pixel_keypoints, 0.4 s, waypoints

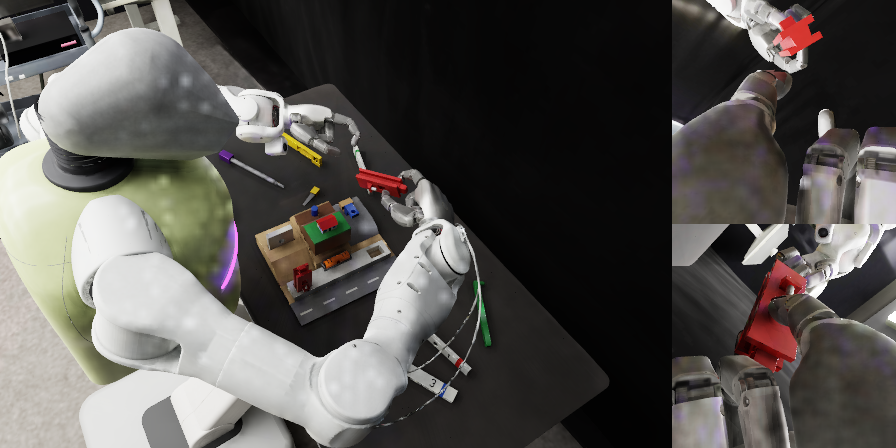R 116 -74 1007, -59 -26 77, -72 60 -34, 24, tips -41 -76 199, -38 -107 198, -20 -74 103, 1 -77 96, 20 -84 87. L 19 -166 1061, 64 75 -18, 72 -50 49, 38, tips -48 69 201, -45 116 201, -20 74 102, 0 76 96, 18 82 86. Camera 1023, 0 -60 -80

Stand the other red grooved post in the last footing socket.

R580462545553460553548472563 L474329500519378502498396499t500501500i500499500
